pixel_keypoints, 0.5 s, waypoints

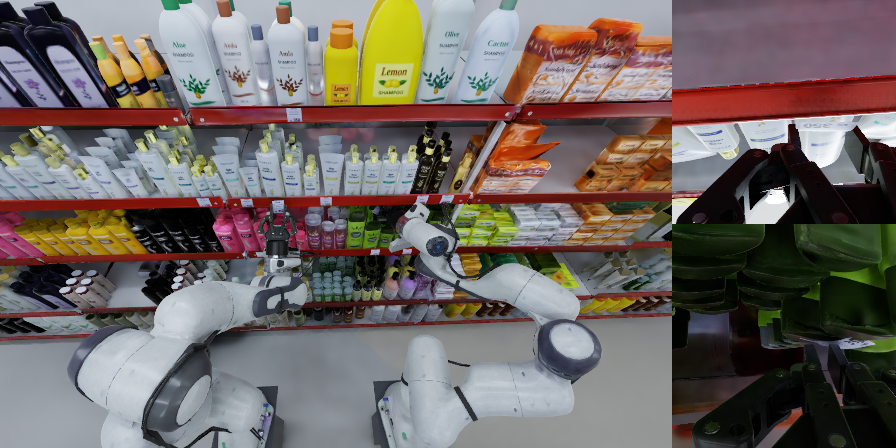R 196 -59 1078, -31 -37 88, -95 22 -24, 14. L -198 -57 900, 2 -100 4, -99 -2 -10, 40. Camera 1276, 1 -66 -75

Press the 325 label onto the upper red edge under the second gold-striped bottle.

R567494502557477504548481502 L444521522439469522453470521
